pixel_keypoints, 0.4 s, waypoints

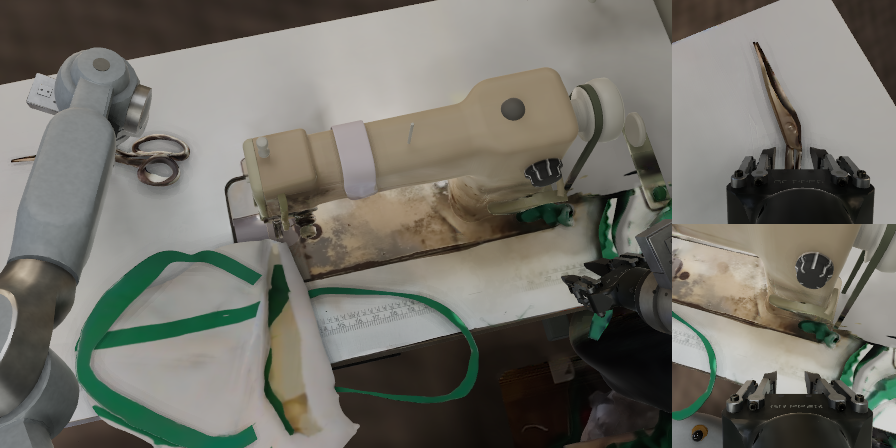R 309 62 1070, -24 -8 97, 87 -47 17, 33. L -338 -106 1252, -22 14 97, 27 -94 20, 42. Camera 1162, 0 -34 -94

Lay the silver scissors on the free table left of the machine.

R793594500721588500757556500 L266354429278353436262418435
